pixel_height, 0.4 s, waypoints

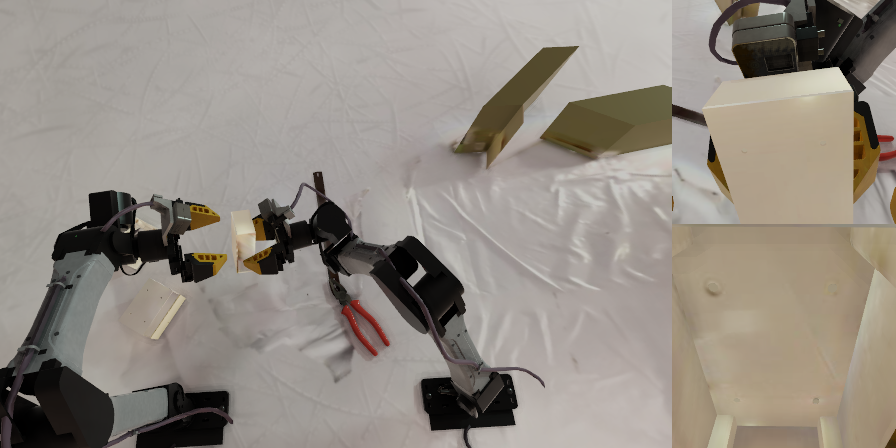R -187 711 248, -94 -13 -32, -34 35 87, 67. L -233 659 254, 92 30 25, 33 -23 -92, 93. Camera 886, 0 92 39, 100 0 0

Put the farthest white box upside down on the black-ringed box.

R247249175500500500479 L241237211487497496501
